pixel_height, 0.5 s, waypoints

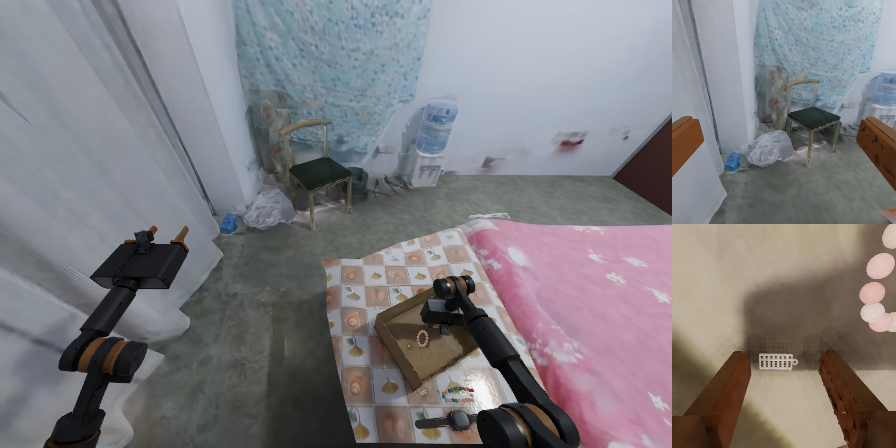R 370 850 346, 0 100 -1, -100 0 9, 33. L -421 412 402, 1 -1 100, 100 0 -1, 72. Base. Camera 875, 0 69 72, 100 0 0

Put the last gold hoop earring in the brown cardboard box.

R439325042500501499499 L168231462500500500500 B500500500
